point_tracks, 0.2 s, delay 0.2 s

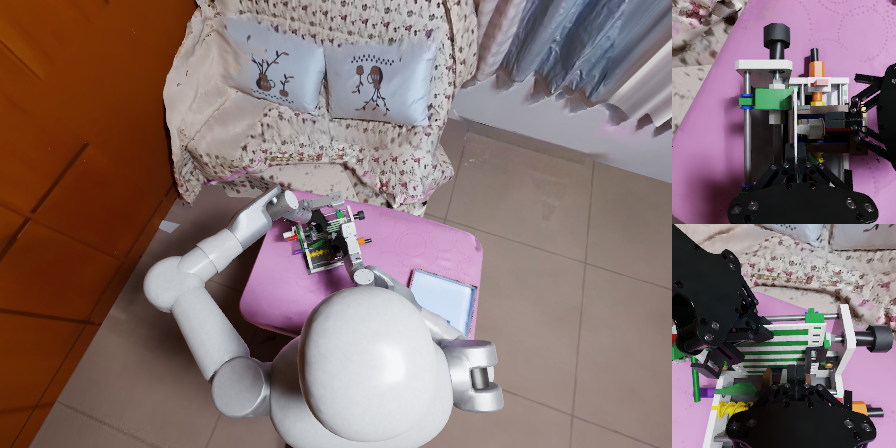R 13 34 1162, -27 -58 77, 96 -24 16, 0. L -31 -2 1160, 49 19 85, 27 89 -36, 2. Camera 1262, -2 -37 -93
0: (350.1, 256.2, 1.070)
1: (336.8, 234.5, 1.160)
2: (342.3, 233.1, 1.164)
10: (307.5, 216.1, 1.058)
11: (327.8, 226.3, 1.156)
12: (326.2, 220.7, 1.164)

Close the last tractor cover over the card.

0: (335.0, 260.6, 1.065)
1: (321.1, 239.0, 1.154)
2: (326.6, 237.9, 1.159)
10: (307.5, 216.1, 1.058)
11: (327.7, 226.0, 1.156)
12: (326.2, 220.9, 1.164)
